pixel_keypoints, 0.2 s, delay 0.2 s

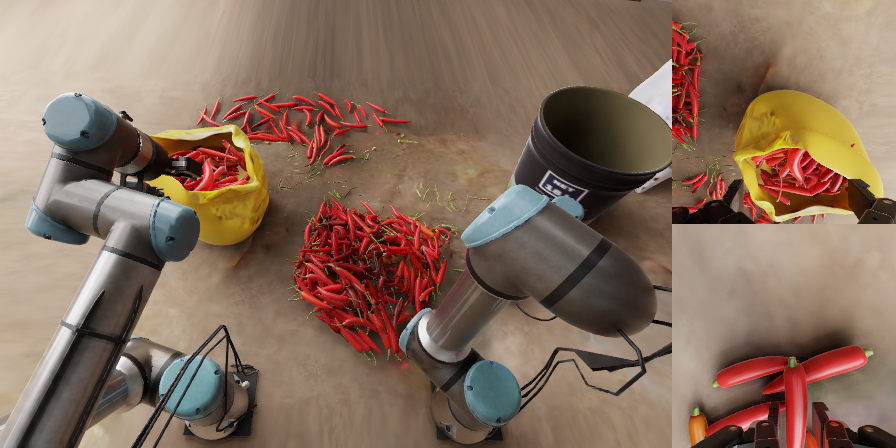R 520 142 1127, -3 56 83, -83 44 -33, 30. L -340 -101 796, -2 10 99, -100 -2 -2, 87. Camera 1031, 3 -56 -83

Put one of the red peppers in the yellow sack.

R691543504678568502669578506
